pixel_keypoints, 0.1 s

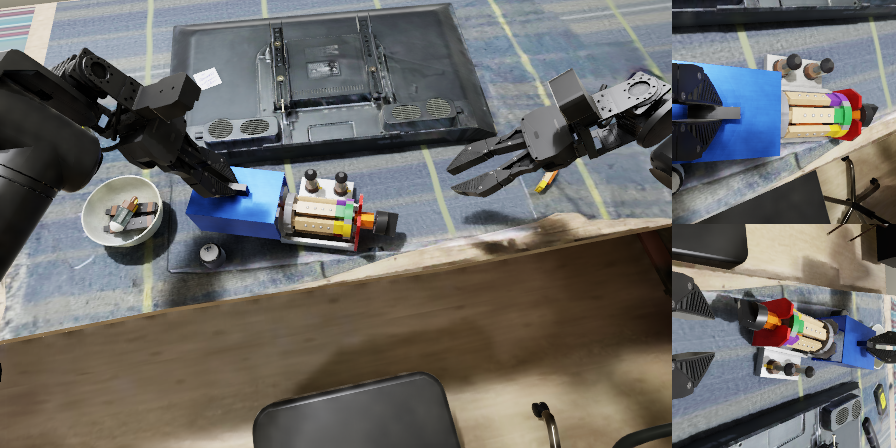R 211 -78 628, -72 33 61, -8 -92 39, 31. L -188 -66 627, 47 39 79, -12 92 -38, 12. Camera 691, 0 -39 -92

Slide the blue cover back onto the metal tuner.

R694385500625454498618412502 L336392519390456520394441513
